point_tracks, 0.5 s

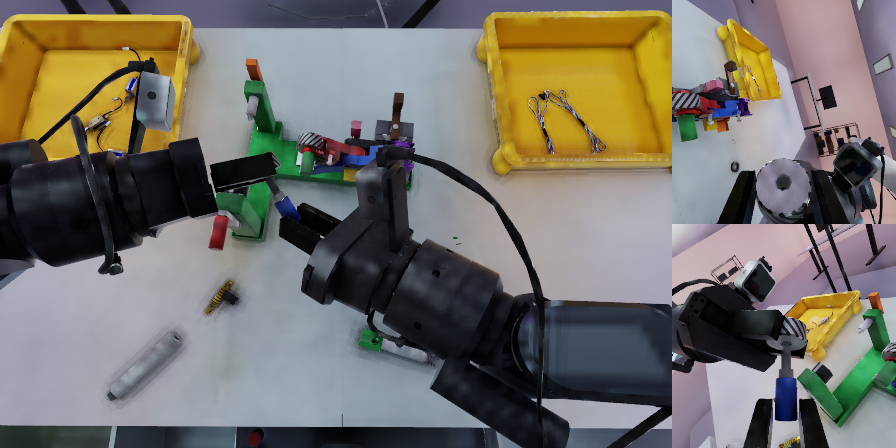R -42 -3 378, -84 -44 33, 53 -48 70, 16. L -72 -55 368, 92 -26 30, 31 0 -95, 36. Camera 602, 0 -29 -96
0: (399.8, 277.7, 0.338)
1: (284.6, 229.2, 0.365)
2: (305.8, 212.8, 0.390)
10: (134.0, 197.6, 0.332)
11: (267.5, 164.7, 0.341)
12: (260.7, 172.7, 0.394)

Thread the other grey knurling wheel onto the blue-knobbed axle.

0: (399.8, 277.6, 0.338)
1: (289.5, 225.2, 0.370)
2: (301.3, 216.0, 0.384)
10: (134.5, 199.0, 0.329)
11: (270.0, 169.6, 0.342)
12: (261.2, 173.3, 0.392)
